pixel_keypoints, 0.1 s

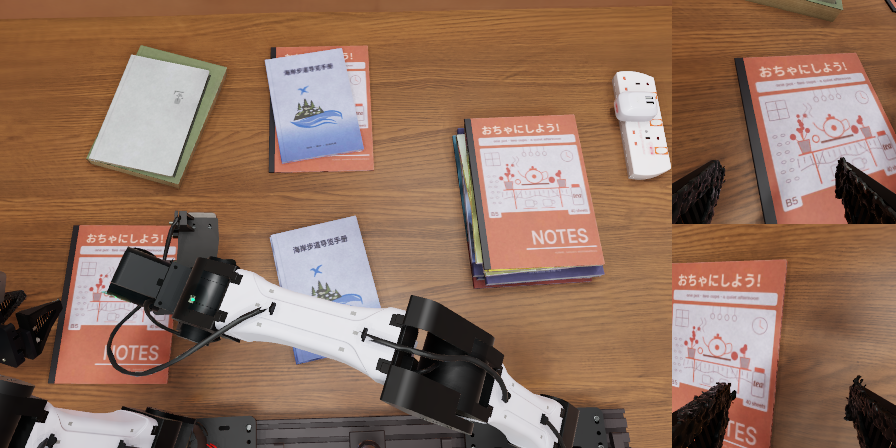R -214 78 815, -32 -6 95, 95 0 32, 63. L -436 115 819, 35 -44 83, 94 17 -31, 63. Camera 897, 0 -32 -95

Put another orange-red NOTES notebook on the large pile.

R360610514325588515387585512 L136697503225625498179606500
